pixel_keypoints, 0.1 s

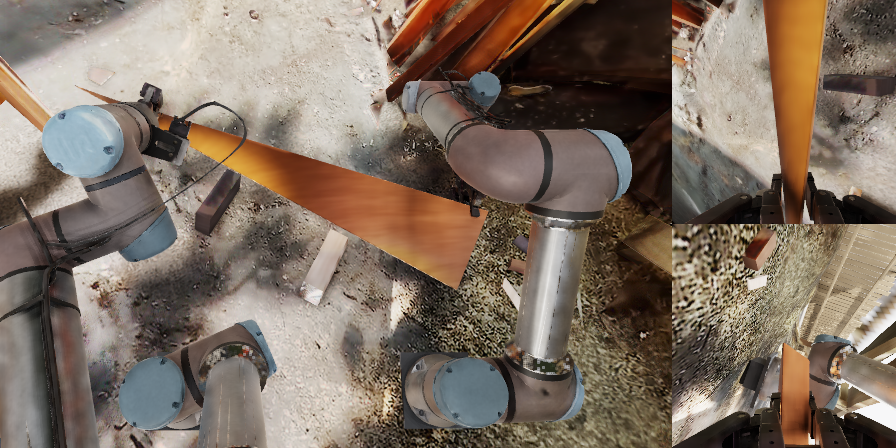R 336 -26 982, -3 96 -28, 37 -25 -89, 25. L -337 -191 722, -18 -33 93, -43 87 23, 24. Camera 1076, 5 -37 -93

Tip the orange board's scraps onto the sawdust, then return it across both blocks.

R628418499628486489634483511 L295352529314351522318336530
